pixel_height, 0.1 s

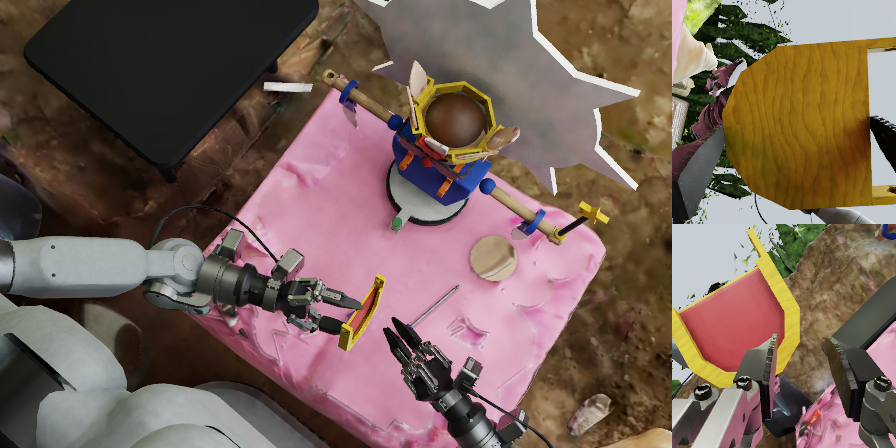R 89 1101 126, -63 -19 75, 43 72 55, 34. L 33 1063 133, 95 -2 -30, 7 -96 29, 88. Camera 1275, 0 97 26, 100 0 0

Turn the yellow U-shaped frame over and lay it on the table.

R385322179500500500499 L358321212500500500459
